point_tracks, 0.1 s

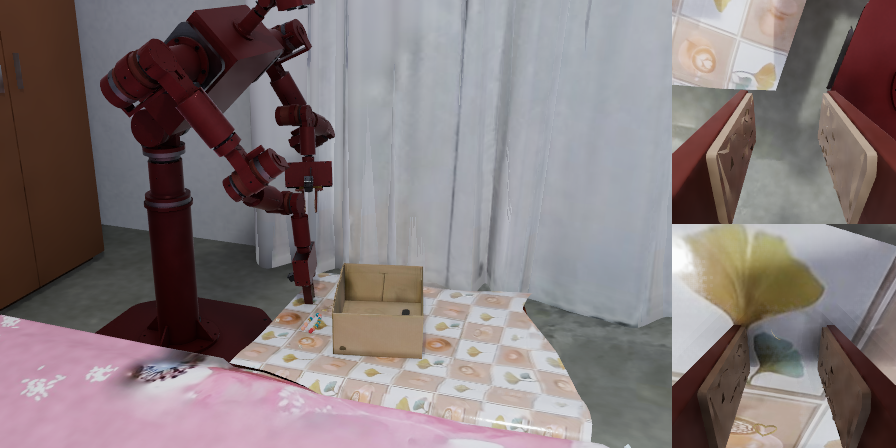R -76 207 2026, 10 94 34, 11 -35 93, 31. L -78 -48 2153, 4 100 9, -100 3 3, 27. Camera 905, 0 -94 -34
0: (304.6, 257.9, 1.985)
1: (308.1, 300.5, 2.002)
2: (310.6, 292.7, 2.049)
10: (308.7, 168.7, 2.142)
11: (302.6, 208.6, 2.153)
12: (318.0, 208.1, 2.152)

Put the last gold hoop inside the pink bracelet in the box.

0: (304.7, 258.3, 1.985)
1: (308.1, 300.9, 2.003)
2: (310.6, 293.0, 2.050)
10: (308.7, 168.7, 2.142)
11: (302.7, 208.6, 2.153)
12: (317.8, 208.1, 2.152)
